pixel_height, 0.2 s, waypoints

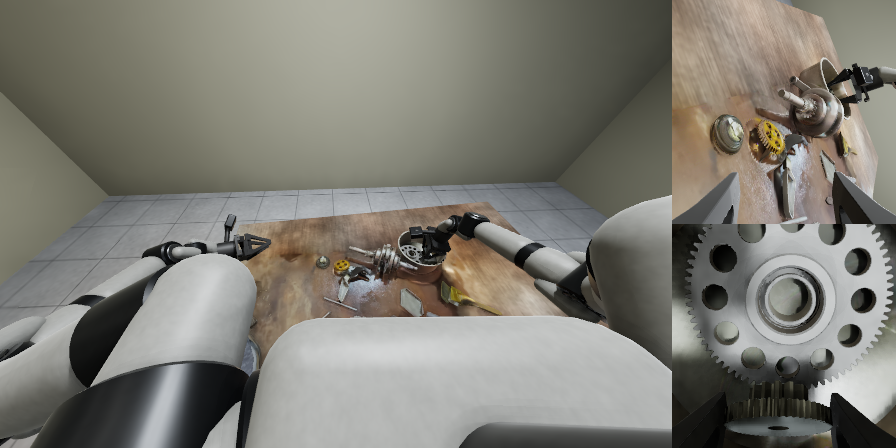R 355 631 460, -19 98 1, 12 1 99, 48. L -228 499 396, 84 28 46, 45 -83 -34, 44. Base. Camera 679, 0 72 70, 100 0 0

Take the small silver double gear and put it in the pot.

R426252044500500500487 L263244179500500502502 B500500500
